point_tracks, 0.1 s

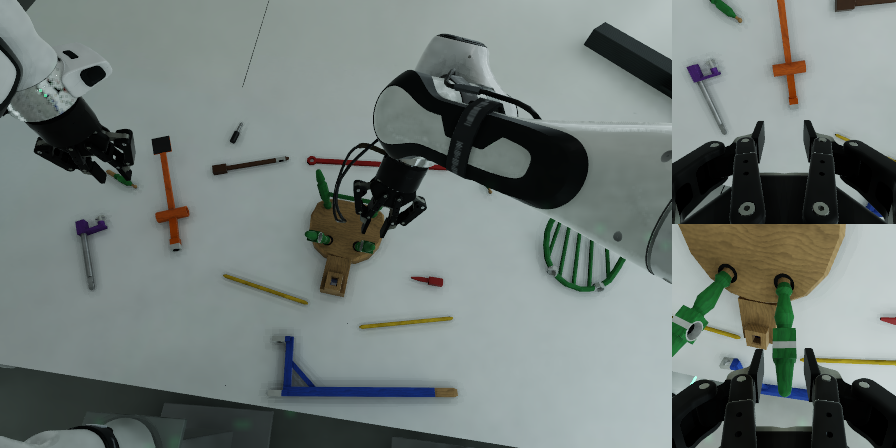R 73 9 695, -28 73 63, 96 24 15, 35. L -380 -85 622, -1 46 89, 99 -10 7, 40. Camera 756, 1 -45 -89
0: (398.4, 178.2, 0.620)
1: (360.7, 225.5, 0.691)
2: (387.6, 232.3, 0.699)
10: (68.8, 125.1, 0.515)
11: (131.8, 172.7, 0.624)
12: (95.5, 176.0, 0.620)

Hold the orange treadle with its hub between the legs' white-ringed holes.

0: (425.5, 170.2, 0.582)
1: (383.3, 220.9, 0.655)
2: (411.8, 227.8, 0.662)
10: (90.3, 135.0, 0.565)
11: (145.6, 175.1, 0.675)
12: (112.1, 181.4, 0.669)
